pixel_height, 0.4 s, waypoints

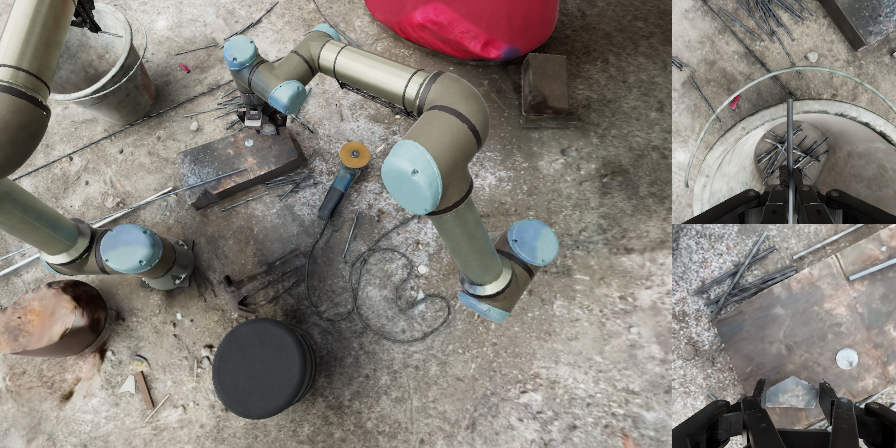R -207 989 584, 1 100 -2, -100 1 4, 54. L -629 782 759, -1 100 0, -26 0 -97, 6. Camera 1082, -1 96 28, 100 1 0

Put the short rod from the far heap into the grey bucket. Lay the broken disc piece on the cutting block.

R270133072500500499489 L075050232500506499494
